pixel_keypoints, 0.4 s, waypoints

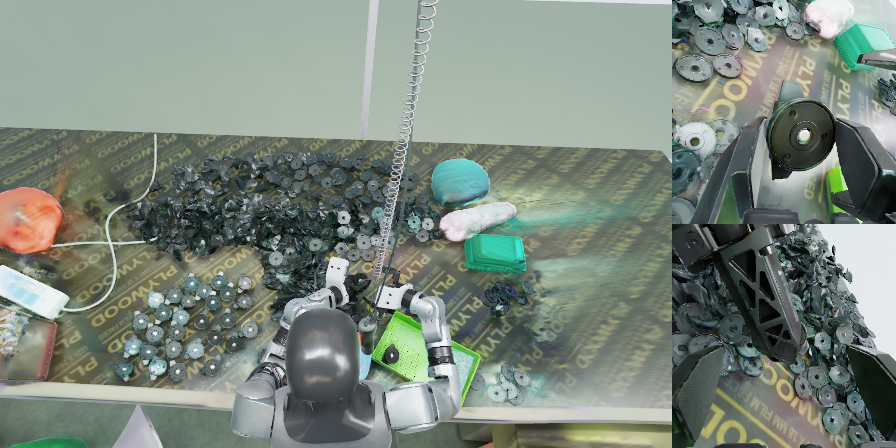R 92 153 1071, -75 -26 60, 27 -96 -8, 78. L 66 148 1095, 64 -26 72, 76 15 -63, 42. Camera 1114, 1 -57 -82

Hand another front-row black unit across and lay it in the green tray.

R558605532516608530525555530 L495610500528584512522582488
